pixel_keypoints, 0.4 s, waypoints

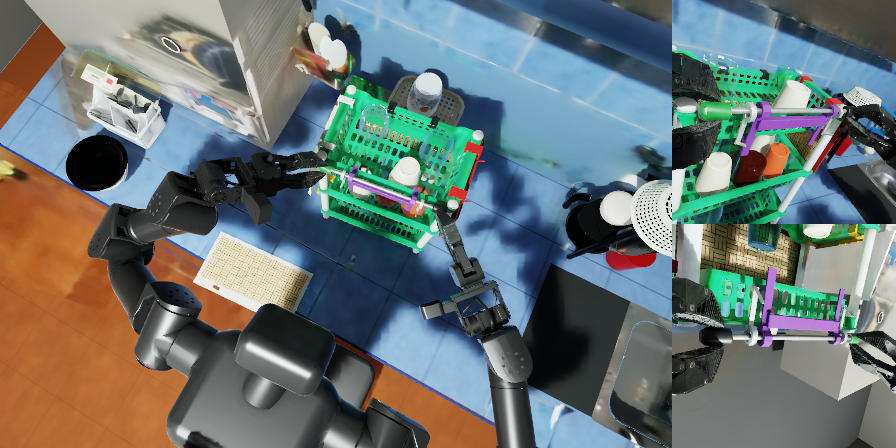R 232 -24 988, -38 -92 8, -10 -4 -99, 20. L -31 -126 1010, 86 -16 48, -21 74 64, 20. Camera 1435, 0 -27 -96

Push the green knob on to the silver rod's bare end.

R624559501601485492603484512 L413431471462436477466407468
